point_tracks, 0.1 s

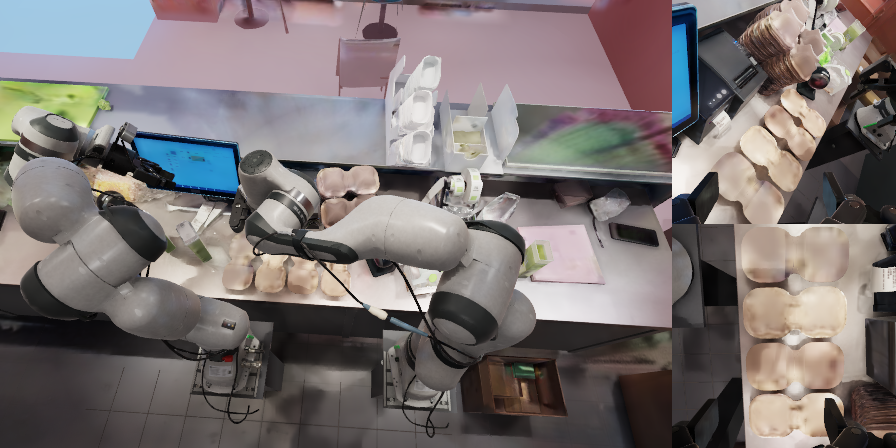R -167 39 1017, -2 47 88, 8 -88 47, 83. L -467 -121 1008, 76 35 56, 42 40 -82, 82. Camera 1250, 2 -47 -88
0: (272.6, 217.4, 0.911)
1: (275.5, 253.8, 0.992)
2: (281.2, 222.1, 1.041)
10: (128.4, 163.5, 0.941)
11: (174.5, 187.5, 0.967)
12: (173.0, 176.9, 1.050)

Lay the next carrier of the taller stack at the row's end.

0: (271.6, 216.8, 0.910)
1: (274.5, 253.1, 0.992)
2: (280.2, 221.5, 1.040)
10: (128.3, 163.5, 0.941)
11: (174.4, 187.5, 0.966)
12: (172.9, 176.8, 1.050)
